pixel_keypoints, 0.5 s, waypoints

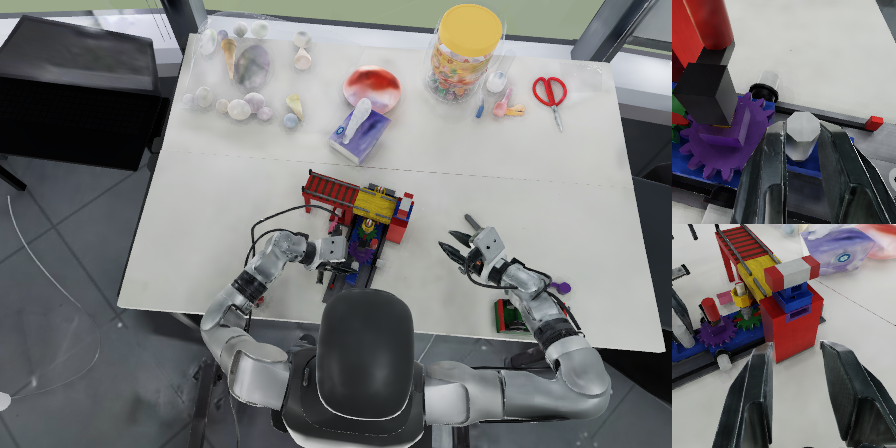R 223 31 896, -65 -48 59, 72 -63 28, 27. L 39 92 986, 85 27 44, -10 92 -38, 16. Camera 993, 2 -39 -92

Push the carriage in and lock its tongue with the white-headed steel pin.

R664572500603536499620511501 L470545503517571507518558501
